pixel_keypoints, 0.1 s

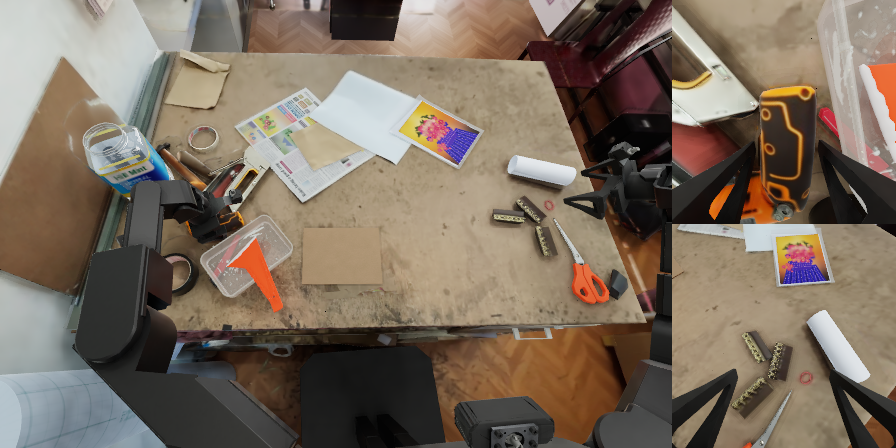R 572 -87 722, -52 -9 85, 65 -69 32, 99. L -303 5 792, 12 33 94, 43 84 -35, 66. Base. Camera 765, 4 -39 -92

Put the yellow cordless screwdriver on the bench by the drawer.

R811444500 L360480512392528508381483511 B500500500
